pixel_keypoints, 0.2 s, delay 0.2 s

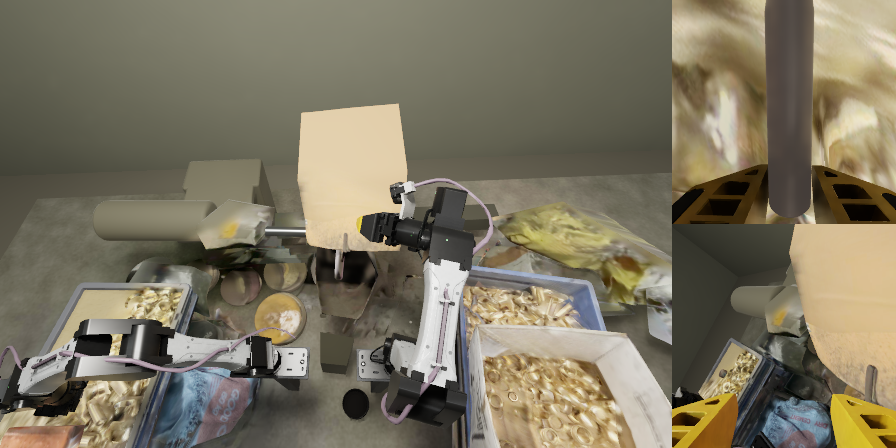R 71 -4 695, -77 -21 60, 61 -2 79, 48. L -661 432 791, -30 51 81, 7 -83 55, 21. Camera 1120, -1 -55 -84

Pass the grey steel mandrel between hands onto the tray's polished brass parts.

R581516500522497496540497503 L228750521250746513246762526
